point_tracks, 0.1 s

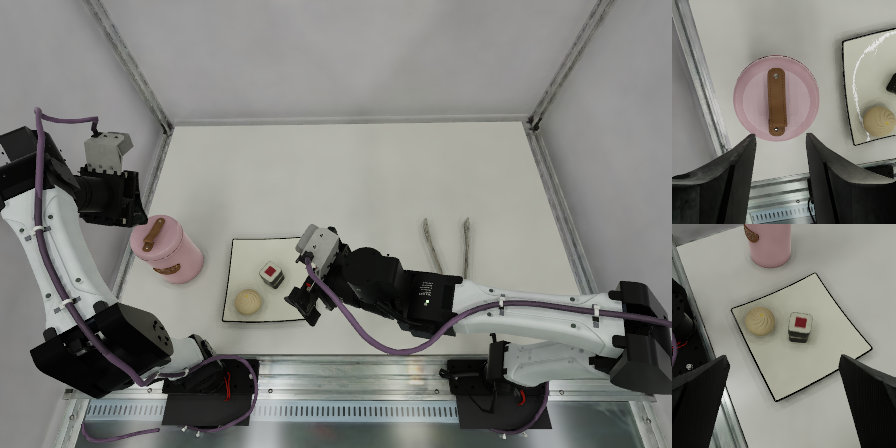R -61 94 653, -85 -21 49, 44 -79 43, 86. L -394 -17 702, 13 -3 99, 98 13 -12, 39. Camera 846, -3 -50 -87
0: (360.9, 297.2, 0.594)
1: (287.1, 302.9, 0.630)
2: (315.7, 252.4, 0.676)
10: (80.0, 215.9, 0.583)
11: (145.5, 217.0, 0.699)
12: (117.4, 213.3, 0.706)

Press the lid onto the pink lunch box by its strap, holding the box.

0: (372.5, 301.3, 0.590)
1: (298.7, 305.4, 0.631)
2: (328.3, 255.5, 0.676)
10: (79.4, 216.0, 0.582)
11: (145.0, 216.7, 0.697)
12: (116.1, 212.7, 0.704)
